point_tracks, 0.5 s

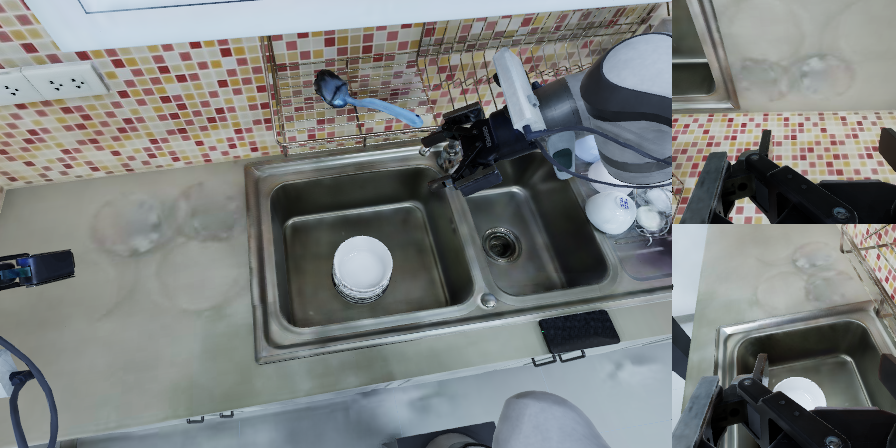R 146 -96 642, -82 29 49, 0 -86 51, 88. L -376 51 490, -7 -4 100, -99 13 -6, 87. Camera 863, 0 -44 -90
0: (500.7, 135.8, 0.583)
1: (429.4, 192.2, 0.614)
2: (421.8, 140.5, 0.669)
10: (-53.6, 283.7, 0.370)
11: (-10.0, 271.1, 0.486)
12: (79.2, 259.0, 0.493)

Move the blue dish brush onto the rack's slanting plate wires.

0: (501.3, 94.6, 0.591)
1: (420.5, 135.5, 0.619)
2: (424.8, 88.8, 0.672)
10: (-53.6, 283.7, 0.370)
11: (-10.3, 271.1, 0.486)
12: (79.4, 259.0, 0.493)
